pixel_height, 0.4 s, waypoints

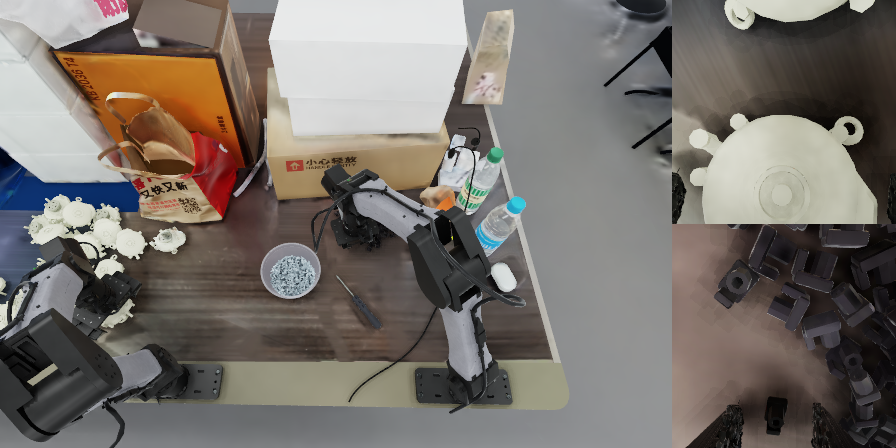R 46 843 374, 1 100 -2, 95 0 32, 35. L -498 825 194, -16 99 -4, 43 10 90, 93. Camera 858, 0 89 45, 100 0 0

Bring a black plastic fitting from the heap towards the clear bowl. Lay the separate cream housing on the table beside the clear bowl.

R353242014500500500499 L117312029499500499501
